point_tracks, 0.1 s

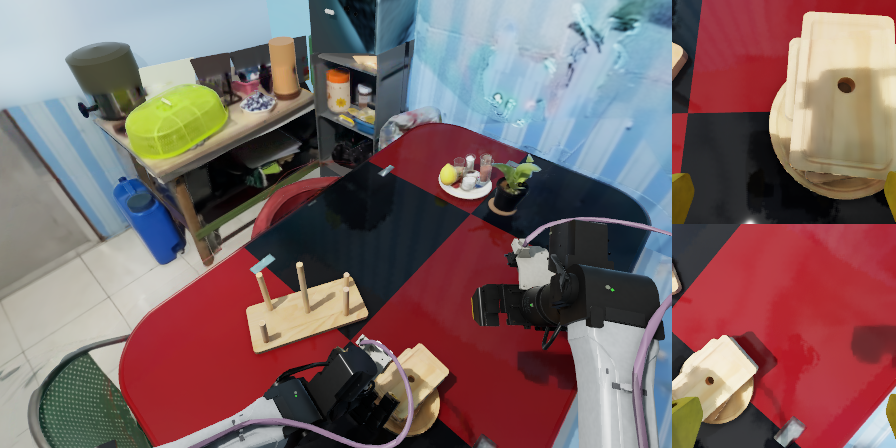R 304 148 610, 2 28 96, 100 2 -3, 94. L 65 309 705, 50 14 86, 72 49 -50, 94. Camera 852, -3 -69 -72
0: (552.1, 305.3, 0.495)
1: (479.2, 308.9, 0.612)
2: (546.7, 310.6, 0.609)
10: (339.2, 395.7, 0.602)
11: (391.6, 400.4, 0.677)
12: (347.5, 359.8, 0.733)

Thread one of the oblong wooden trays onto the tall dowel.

10: (354.0, 396.8, 0.610)
11: (409.3, 398.9, 0.677)
12: (365.8, 356.7, 0.738)
